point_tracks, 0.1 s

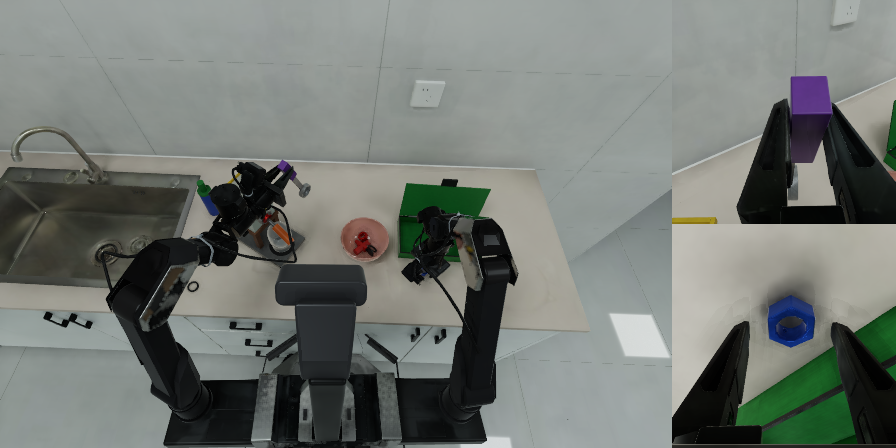R 269 133 1042, -1 52 86, -63 -67 40, 46. L -121 -130 826, 56 -73 40, 83 48 -28, 18. Camera 981, 1 -52 -85
0: (435.1, 250.2, 0.939)
1: (433.1, 276.2, 1.029)
2: (417.1, 260.5, 1.055)
10: (252.6, 204.9, 0.778)
11: (291.8, 173.0, 0.820)
12: (279.2, 166.0, 0.831)

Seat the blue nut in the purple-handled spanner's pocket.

0: (434.6, 251.4, 0.943)
1: (432.9, 277.4, 1.032)
2: (416.7, 261.8, 1.059)
10: (252.6, 204.9, 0.778)
11: (288.8, 171.3, 0.823)
12: (282.2, 167.7, 0.829)
